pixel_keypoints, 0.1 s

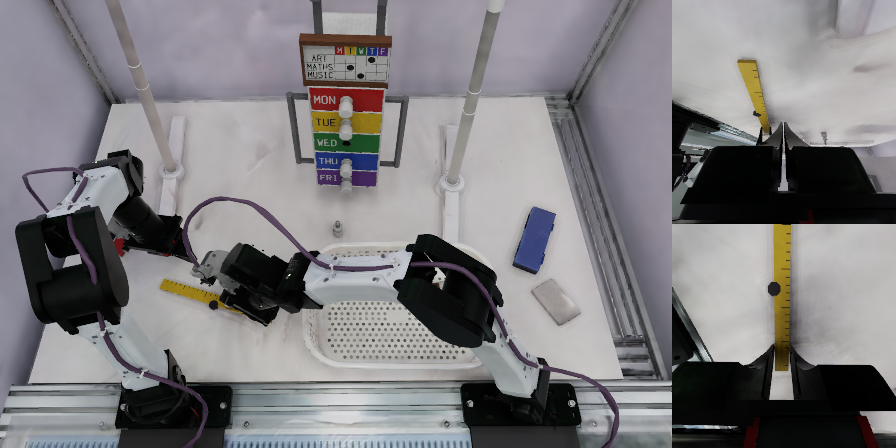R -160 165 969, -56 25 79, 32 -81 49, 21. L -293 67 986, 20 55 81, 27 -83 49, 0. Camera 944, -2 -51 -86

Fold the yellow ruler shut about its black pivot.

R444625489412632497416619486 L329507506360548505356561506
